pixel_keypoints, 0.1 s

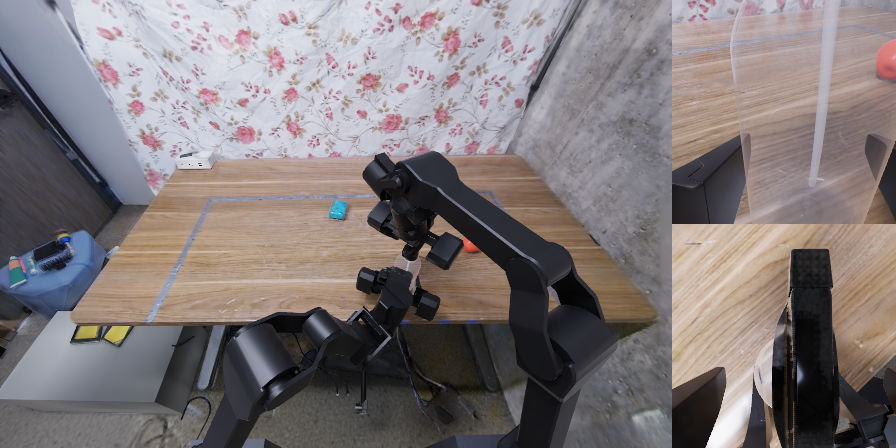R 171 48 591, 30 45 84, 72 47 -51, 78. L 170 128 674, 44 -47 77, 89 32 -32, 53. Camera 644, -2 -69 -72

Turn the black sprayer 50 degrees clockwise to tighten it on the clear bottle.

R574490478560513480597544485 L553625500573579510561571490
